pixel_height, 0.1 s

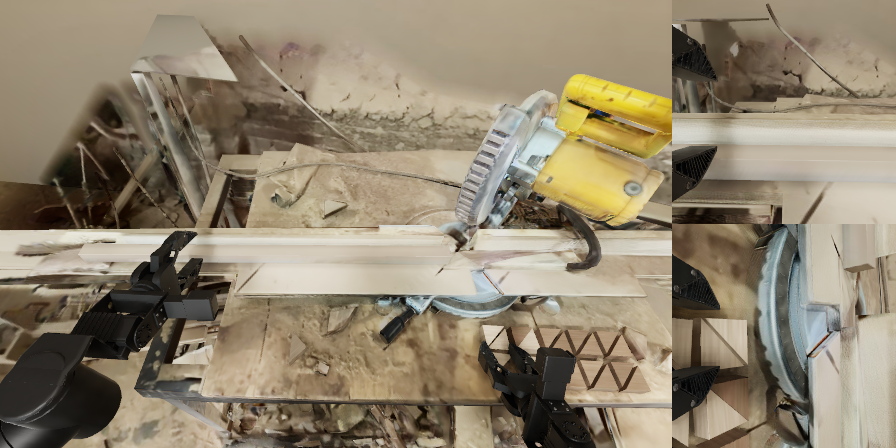R 359 718 247, 6 57 82, 100 0 -8, 53. L -303 562 406, 10 40 91, 0 92 -40, 61. Camera 749, 0 77 64, 100 0 0

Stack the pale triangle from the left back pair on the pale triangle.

R500348031500500500482 L194248186500500500501
